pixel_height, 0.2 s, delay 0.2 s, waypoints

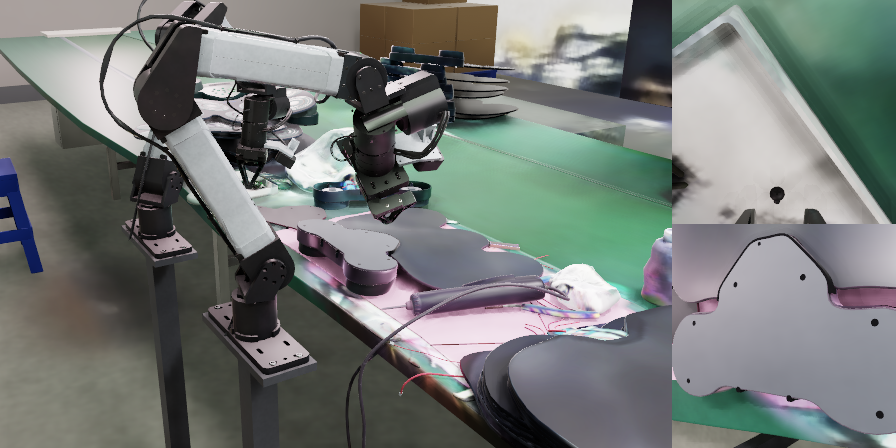R 61 350 1070, 6 75 66, 38 59 -71, 98. L -198 496 1587, -13 99 -2, 2 -2 -100, 16. Camera 526, 0 35 94, 100 0 0

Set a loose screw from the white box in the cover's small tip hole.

R375192176500499499501 L250188015501503499501
